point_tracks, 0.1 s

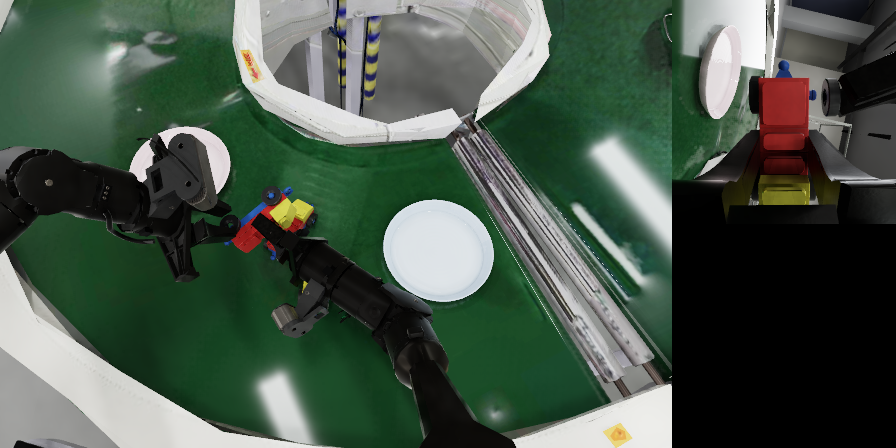R -101 2 664, -79 -51 34, -20 -30 -93, 31. L -142 -2 625, 58 12 81, -28 -90 34, 27. Camera 748, -1 -43 -90
0: (330.8, 273.0, 0.624)
1: (269.1, 230.9, 0.688)
2: (256.4, 219.9, 0.640)
10: (144.7, 208.8, 0.529)
11: (223.6, 206.8, 0.633)
12: (231.0, 238.7, 0.618)

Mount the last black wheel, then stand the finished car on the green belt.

0: (330.8, 273.1, 0.624)
1: (265.5, 227.8, 0.674)
2: (260.5, 223.5, 0.655)
10: (145.0, 209.9, 0.530)
11: (225.2, 217.1, 0.631)
12: (228.3, 230.8, 0.624)
